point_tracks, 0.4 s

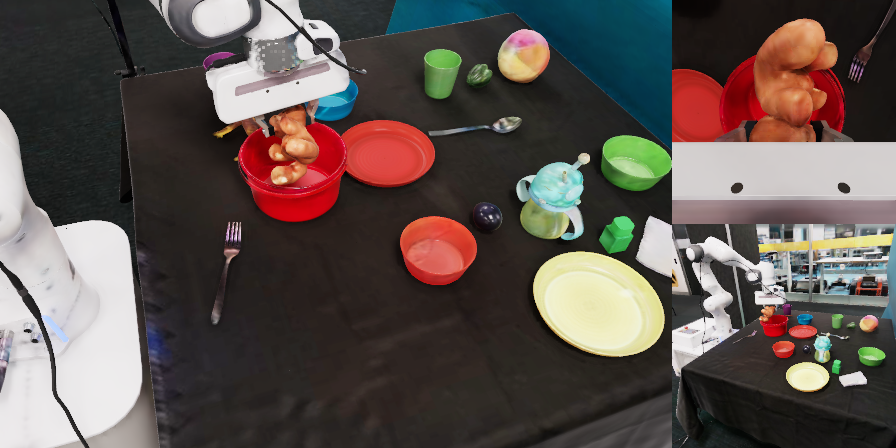R -74 -156 871, 9 73 67, -93 31 -21, 50. Camera 704, 0 -68 -73
0: (275.3, 49.1, 0.790)
1: (309.4, 116.2, 0.878)
2: (266.6, 128.7, 0.864)

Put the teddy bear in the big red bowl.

0: (283.7, 55.6, 0.834)
1: (298.3, 121.0, 0.923)
2: (281.6, 124.7, 0.917)
